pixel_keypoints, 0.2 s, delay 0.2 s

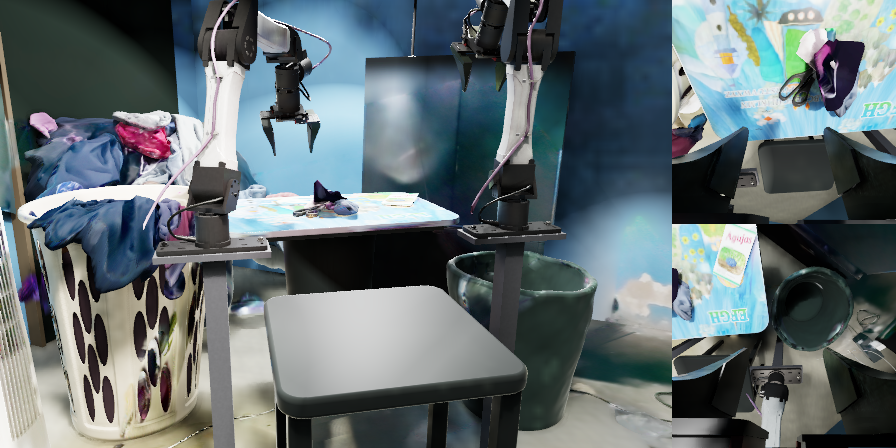R 366 -350 1264, -9 73 68, 98 -4 18, 87. L -110 -190 1261, -1 85 53, 98 -10 18, 87. Camera 286, 0 -97 -24

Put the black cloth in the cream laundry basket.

L475334529497398528457405526
